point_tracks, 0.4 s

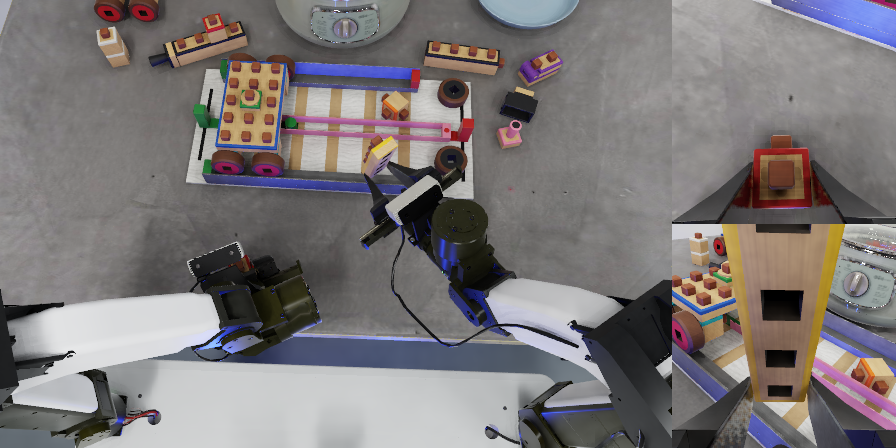R 61 -72 759, -54 -65 53, 80 -59 10, 31. L -141 68 793, -23 -32 92, 92 -37 10, 31. Camera 795, -1 -35 -94
0: (432.4, 228.5, 0.695)
1: (364.4, 183.6, 0.756)
2: (392.9, 163.0, 0.761)
10: (247.4, 307.3, 0.683)
11: (257.3, 263.1, 0.795)
12: (225.0, 276.1, 0.790)

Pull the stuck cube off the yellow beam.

0: (432.5, 228.6, 0.695)
1: (373.2, 177.5, 0.758)
2: (384.3, 169.4, 0.760)
10: (246.3, 308.7, 0.690)
11: (244.4, 268.3, 0.800)
12: (231.8, 273.4, 0.798)
